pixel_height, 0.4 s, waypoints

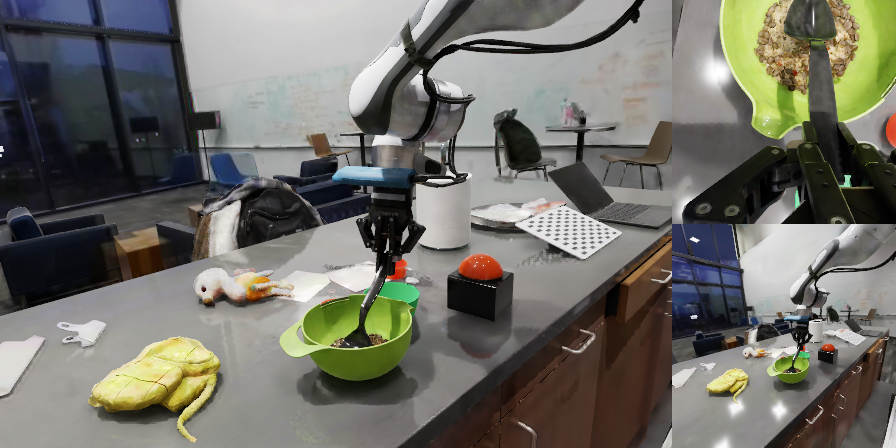R 70 277 695, -16 97 -19, -80 -1 60, 20. Camera 428, -2 26 96, 100 7 0

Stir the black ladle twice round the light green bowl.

R385267152502501498481
